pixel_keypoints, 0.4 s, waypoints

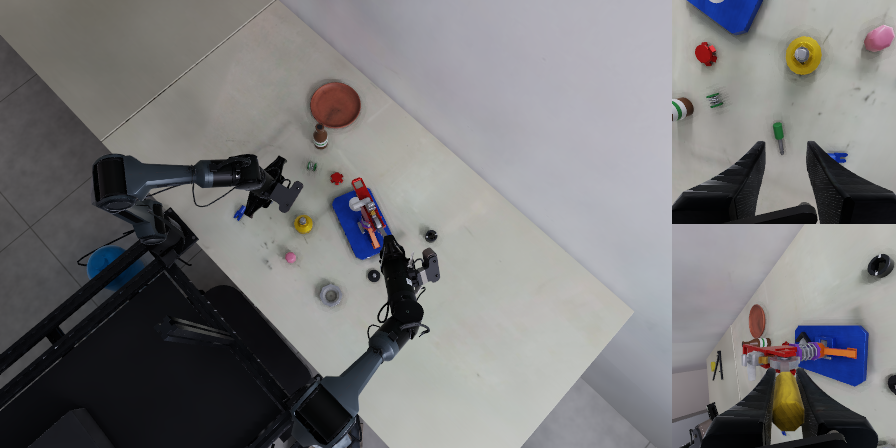R 128 46 1160, -7 -65 75, 23 72 65, 18. L -160 -79 1265, 13 13 98, -52 85 -5, 38. Camera 1337, 0 -27 -96

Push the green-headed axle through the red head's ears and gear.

R563587500554525505555534495 L446427575436459562446428571
